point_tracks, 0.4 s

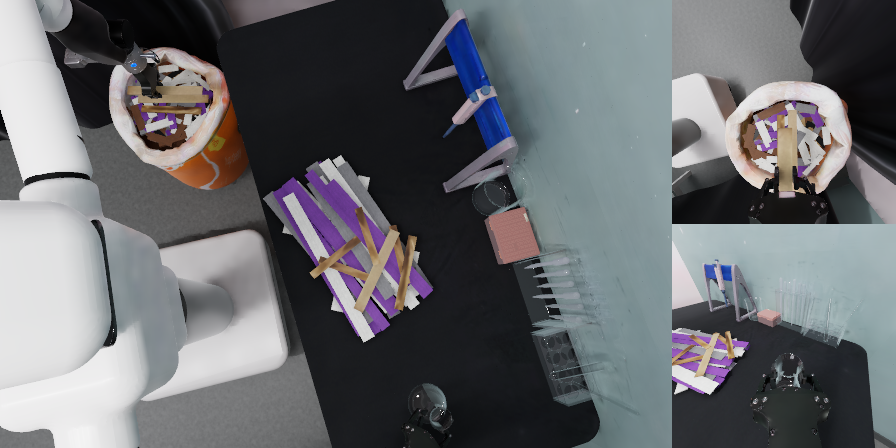R 201 385 965, 62 -69 38, 77 63 -10, 39. L -477 -360 1292, 2 19 98, 2 -98 19, 23. Camera 1154, 0 -16 -99
0: (402.9, 470.4, 0.920)
1: (425.4, 407.3, 0.968)
2: (448.9, 427.5, 0.962)
10: (138.3, 66.3, 1.174)
11: (158.0, 81.6, 1.296)
12: (156.6, 96.7, 1.288)

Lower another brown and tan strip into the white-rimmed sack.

0: (403.0, 470.4, 0.920)
1: (433.2, 414.0, 0.966)
2: (441.1, 420.8, 0.964)
10: (142.0, 70.8, 1.233)
11: (160.0, 85.3, 1.355)
12: (158.6, 99.0, 1.347)
